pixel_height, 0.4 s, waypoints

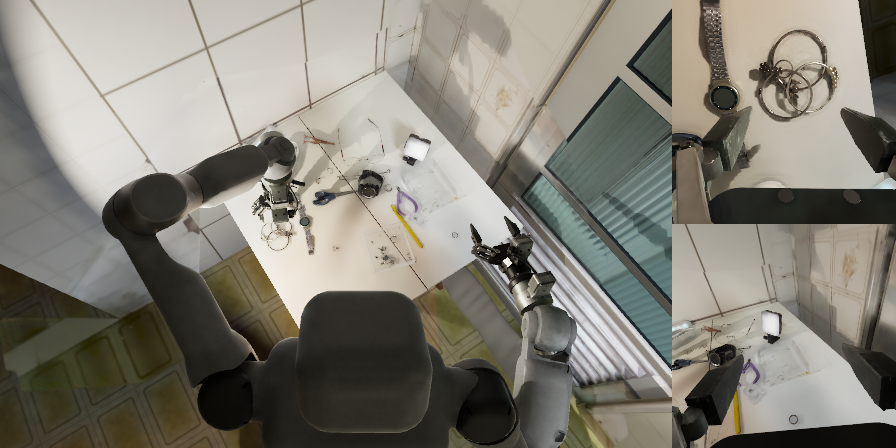R 371 1038 452, -23 25 94, 97 2 23, 88. L -176 1185 526, -9 99 -9, -98 -10 -20, 79. Camera 1252, -1 92 40, 100 1 0

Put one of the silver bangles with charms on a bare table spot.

L282220045494516504499
